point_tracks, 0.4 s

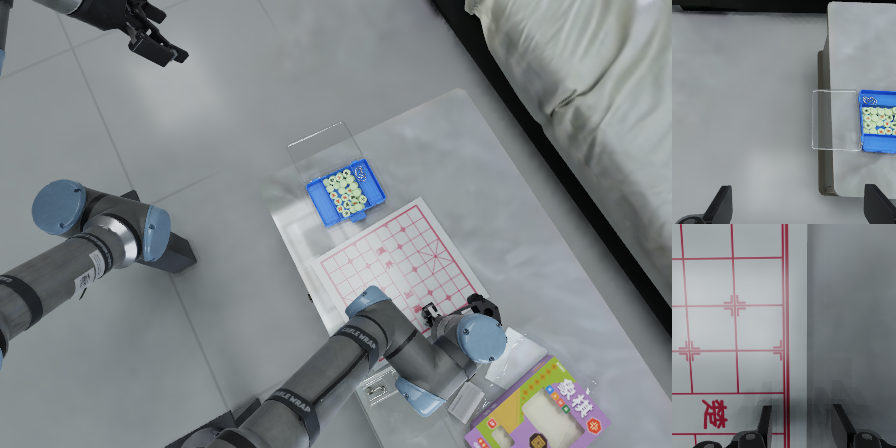R 236 255 927, 0 24 97, 52 83 -20, 44. L -271 -312 656, 42 -2 91, 50 84 -21, 88. Camera 984, 0 -24 -97
0: (449.6, 333.2, 0.811)
1: (427.8, 319.6, 0.934)
2: (443.1, 343.4, 0.921)
10: (106.5, 2.8, 0.547)
11: (187.9, 62.5, 0.644)
12: (161.8, 15.1, 0.667)

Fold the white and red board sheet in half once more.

0: (448.0, 332.5, 0.818)
1: (427.0, 319.8, 0.940)
2: (441.3, 342.1, 0.928)
